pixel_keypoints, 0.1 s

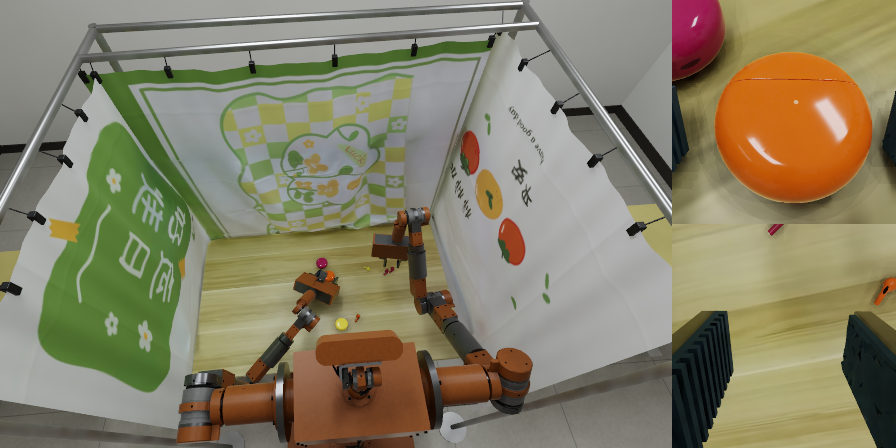R 206 147 1343, 1 57 82, 99 8 -7, 41. L -36 220 1496, 33 -23 92, 91 34 -24, 69. Camera 1395, -2 -54 -84

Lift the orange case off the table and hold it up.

R559534500549557500562560500 L481597503500585504483575502
